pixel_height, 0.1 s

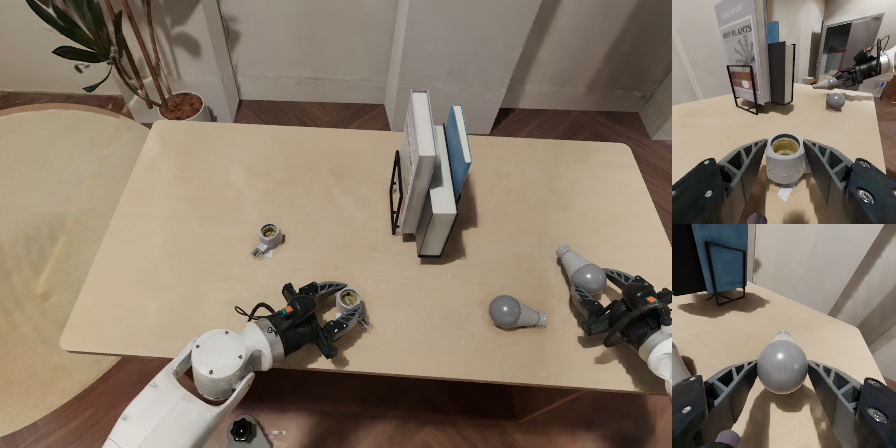R 463 705 357, -16 45 88, 92 -26 30, 57. L 24 720 323, 80 26 54, 56 0 -83, 41. Camera 770, 0 83 56, 100 0 0

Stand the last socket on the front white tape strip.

R588282051500499500459 L349302043500500500459
